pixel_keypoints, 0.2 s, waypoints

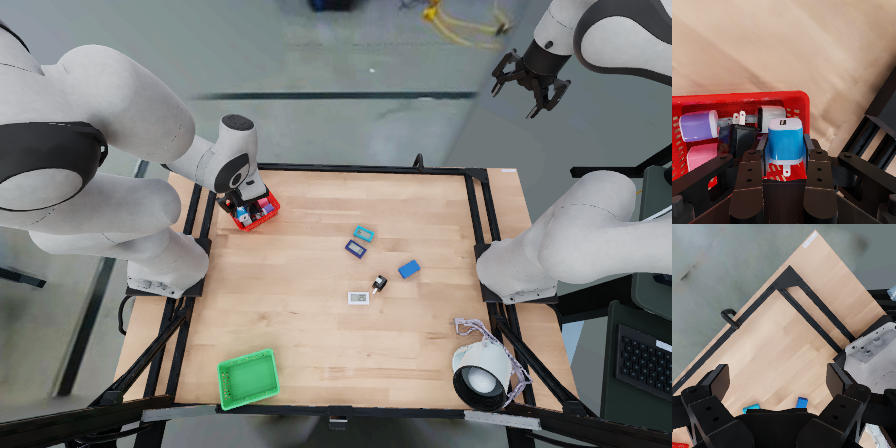R 405 -275 717, -1 41 91, 70 66 -28, 85. L -291 -41 950, -23 56 80, -78 38 -49, 29. Camera 930, 2 -41 -91

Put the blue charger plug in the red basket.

R708251500 L406437500396481497415470505
